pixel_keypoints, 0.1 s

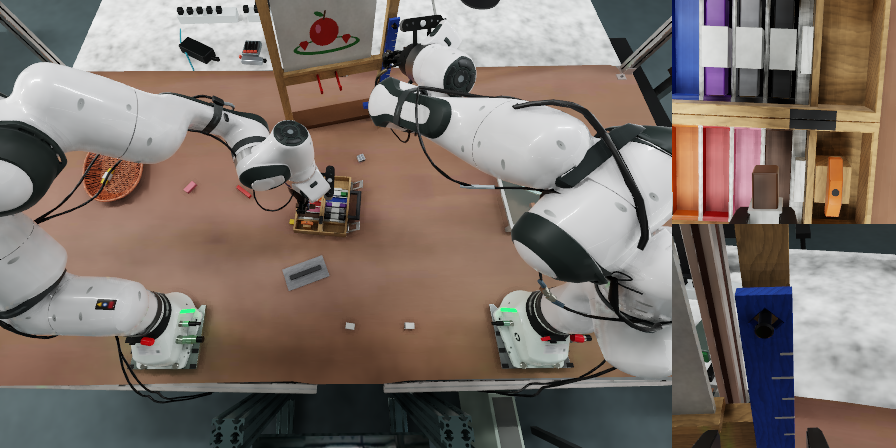R 174 -486 826, -17 -61 78, 98 -20 6, 46. L -98 -62 926, 0 36 93, -5 93 -36, 16. Camera 928, -1 -36 -93

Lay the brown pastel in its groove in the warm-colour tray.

R576256500549250500573243501 L467451518471481519472472512
